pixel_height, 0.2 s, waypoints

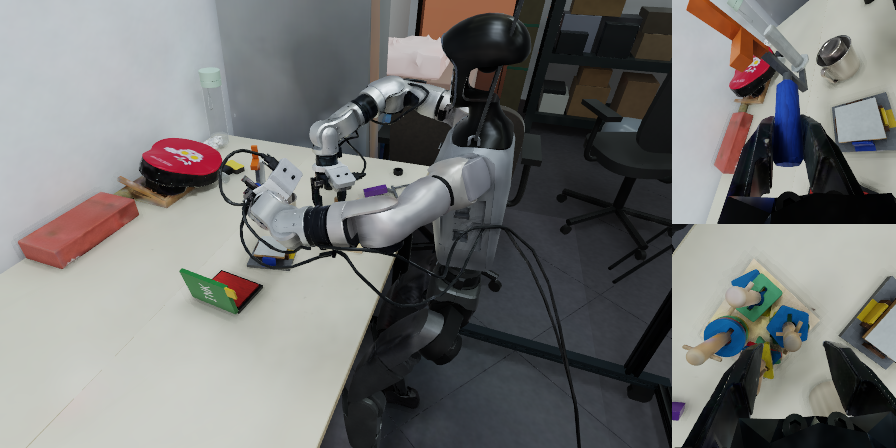R -11 536 840, 8 98 -19, -88 -3 -47, 51. L -160 430 718, -32 36 88, 70 71 -4, 20. Camera 627, 0 57 82, 100 0 0

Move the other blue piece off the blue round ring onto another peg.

R343192126500500500499 L254196196499499500488
